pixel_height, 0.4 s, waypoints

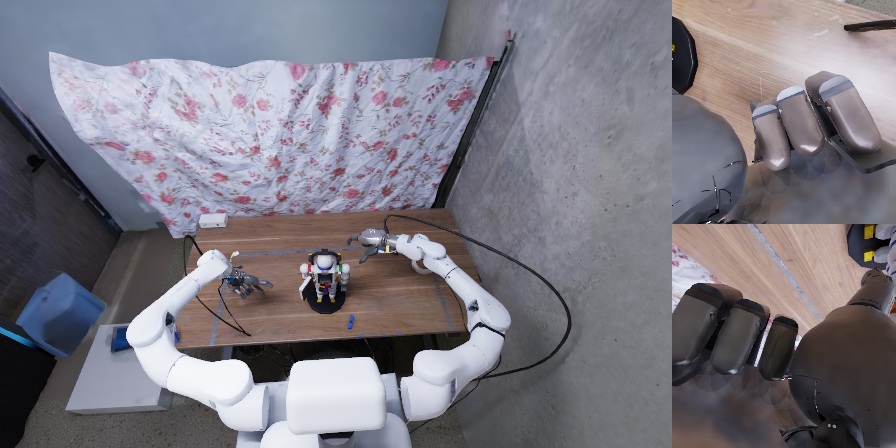R 101 1049 734, -34 94 5, 44 20 -88, 85, tips -56 -108 237, -60 -208 243, -20 -140 138, -1 -142 133, 16 -149 128. L -292 1136 584, 74 48 -47, -48 87 12, 91, tips -98 112 211, -102 221 215, -43 152 124, -25 150 119, -8 162 111. Camera 1284, 1 76 65, 100 -1 0

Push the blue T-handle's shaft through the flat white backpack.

R358252235500500500501t500499500i500501500 L255294130510489522486t502507502i503494502m500500500
